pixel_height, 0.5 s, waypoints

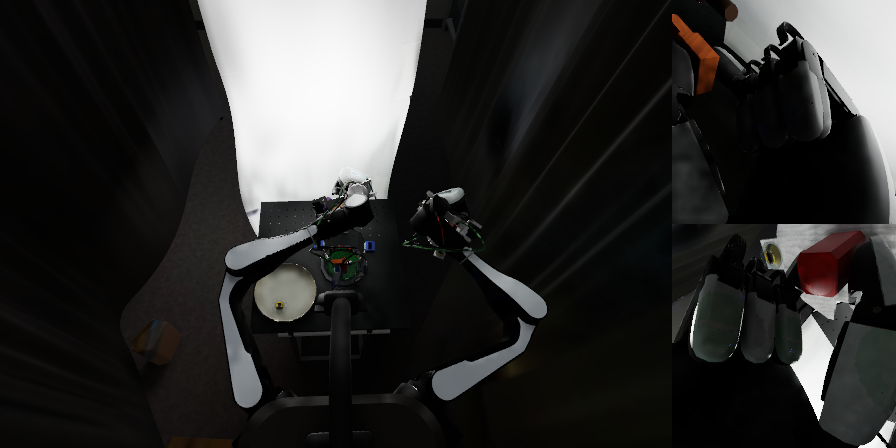R 349 943 592, 4 100 -4, -44 -2 -90, 26, tips 39 97 69, 43 48 76, 23 76 1, 39 72 -12, 53 71 -25. L 51 919 652, 26 97 -1, 5 0 100, 12, tips 33 -92 74, 36 -57 80, 15 -76 10, 30 -76 -4, 44 -76 -15. Camera 1157, 1 84 54, 100 -1 0

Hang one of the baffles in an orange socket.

R450230214500500500474t501500500i500500500m500500500r500500500 L350204262498546497488t500500500m500500500r500500500
